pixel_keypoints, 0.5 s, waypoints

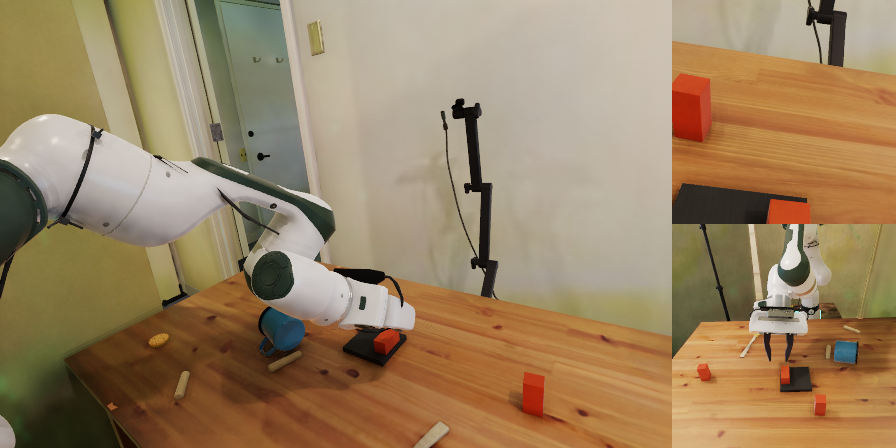R 105 204 736, 57 40 72, 80 -8 -60, 48. Camera 506, -13 -95 -29

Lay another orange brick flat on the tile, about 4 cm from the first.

R553613453569668420603644440
